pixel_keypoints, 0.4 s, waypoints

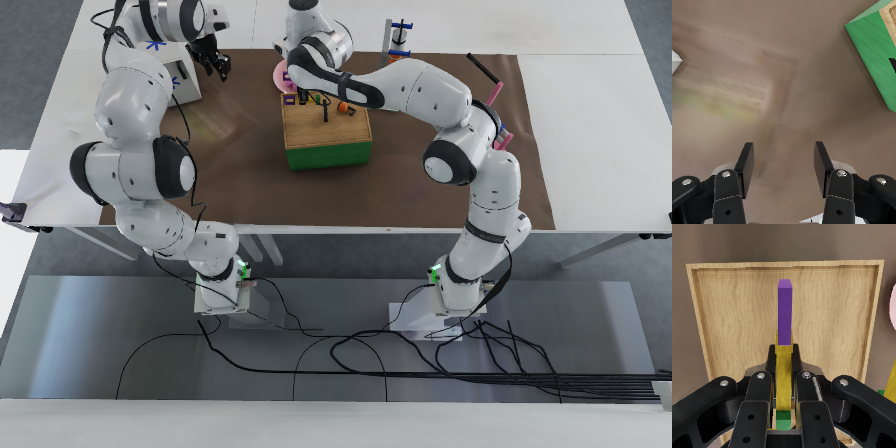R -106 -394 1150, -9 34 93, -10 -94 33, 13. L -369 -461 1123, 0 36 93, 89 44 -16, 50. Camera 1193, 1 -36 -93

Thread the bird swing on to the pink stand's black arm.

R489261453476307453476300450 L370231500391284501374273500
